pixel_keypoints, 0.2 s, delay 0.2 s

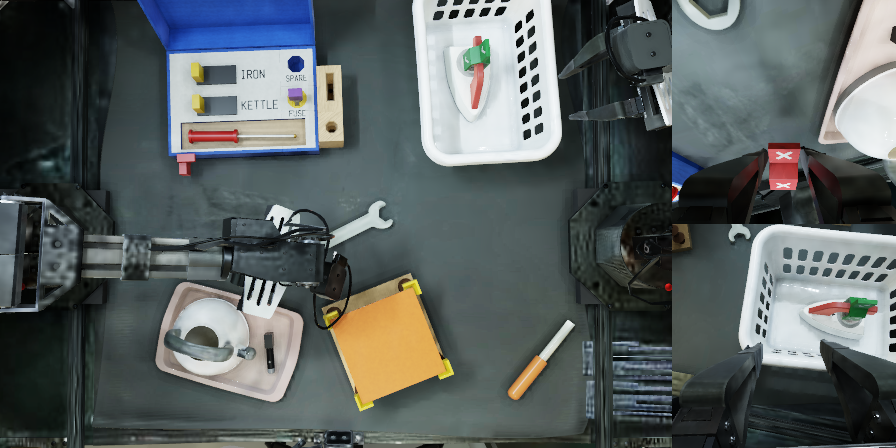R 310 -169 673, -62 17 77, -21 -98 5, 50. L -146 52 781, -50 5 87, -25 95 -19, 26. Camera 857, -1 -4 -100

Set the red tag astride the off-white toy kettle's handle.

R838249500742347500730265500 L398562394370613397381599402
